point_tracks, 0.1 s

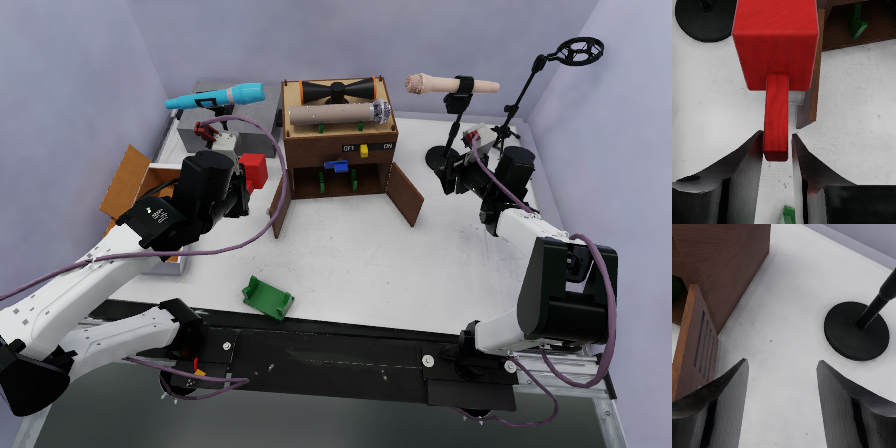R 268 -138 887, -43 -62 66, 89 -43 18, 46. L -197 -63 766, 12 -45 88, 99 7 -11, 16. Camera 849, 2 -53 -85
0: (481.5, 194.6, 0.807)
1: (435.7, 172.1, 0.881)
2: (458.4, 161.1, 0.892)
10: (217.9, 219.1, 0.659)
11: (249.8, 194.2, 0.764)
12: (233.2, 193.2, 0.767)

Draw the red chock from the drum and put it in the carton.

0: (481.5, 194.6, 0.807)
1: (435.6, 172.2, 0.881)
2: (458.4, 161.2, 0.893)
10: (197.9, 209.9, 0.651)
11: (230.3, 189.2, 0.759)
12: (221.0, 188.4, 0.761)
